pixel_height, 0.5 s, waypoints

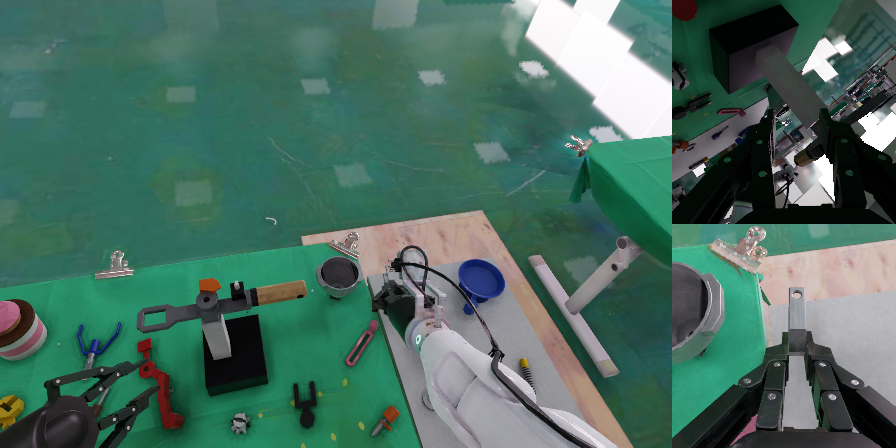R 163 706 448, -6 66 75, 100 1 7, 12. L -222 592 215, 45 50 74, -44 -60 67, 36. Camera 763, 6 75 65, 100 -7 0

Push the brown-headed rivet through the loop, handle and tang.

R391288058500500500488 L085415114472448464499
